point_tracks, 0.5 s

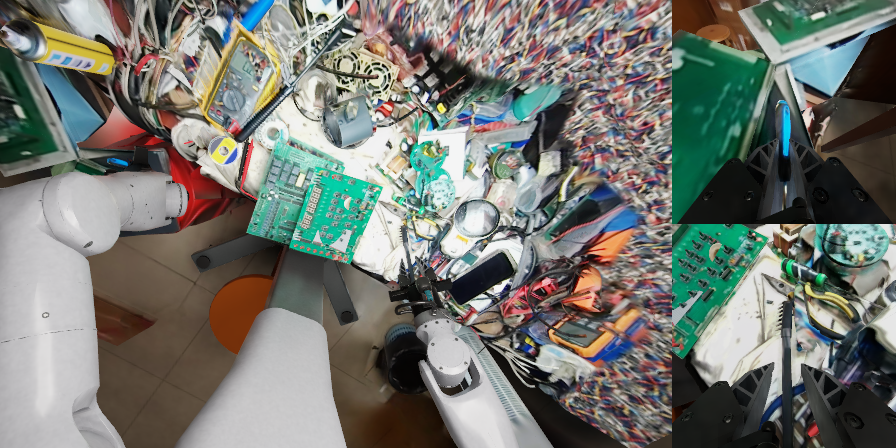R 179 88 814, -13 -73 67, 97 -22 -5, 28. L -529 -151 869, -64 -38 66, 25 -92 -29, 11. Camera 770, 2 31 -95
0: (424.6, 303.8, 0.734)
1: (399.6, 262.1, 0.816)
2: (419.1, 257.9, 0.813)
10: (144.9, 179.6, 0.790)
11: (133.1, 160.2, 0.865)
12: (132.2, 171.7, 0.874)

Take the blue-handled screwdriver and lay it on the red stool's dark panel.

0: (424.5, 303.9, 0.734)
1: (405.4, 260.7, 0.815)
2: (413.5, 259.0, 0.814)
10: (145.1, 179.5, 0.790)
11: (133.5, 156.5, 0.862)
12: (132.1, 175.1, 0.877)
